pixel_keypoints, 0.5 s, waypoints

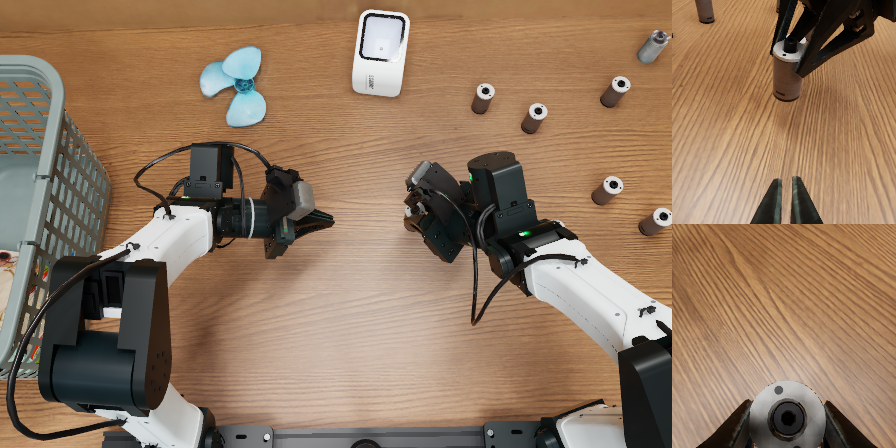R 123 -15 861, -54 -15 83, 60 -76 25, 30. L -16 -4 846, 93 3 37, 15 89 -43, 3. Camera 902, -4 -33 -94

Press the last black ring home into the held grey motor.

R618518529553520521564489518 L439469515516497507517480503
